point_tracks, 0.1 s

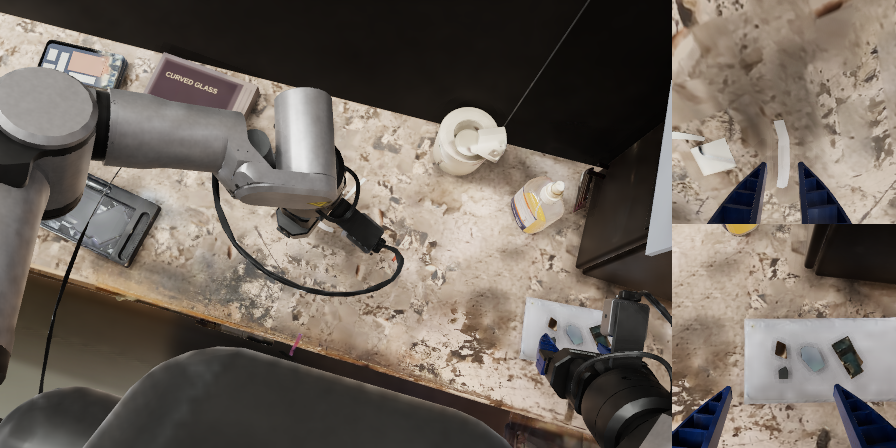R 318 165 786, 8 -21 97, 98 17 -5, 69. L -34 -12 910, 0 25 97, -56 80 -20, 21. Camera 905, 0 -25 -97
0: (607.1, 391.3, 0.669)
1: (541.1, 341.7, 0.788)
2: (607.8, 354.0, 0.784)
10: (310.7, 192.7, 0.794)
11: (306.5, 226.7, 0.906)
12: (321.7, 205.5, 0.914)

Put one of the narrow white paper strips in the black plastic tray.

0: (607.3, 391.4, 0.669)
1: (540.8, 341.7, 0.789)
2: (608.2, 354.1, 0.784)
10: (311.0, 194.9, 0.803)
11: (307.1, 228.0, 0.915)
12: (321.7, 207.7, 0.923)
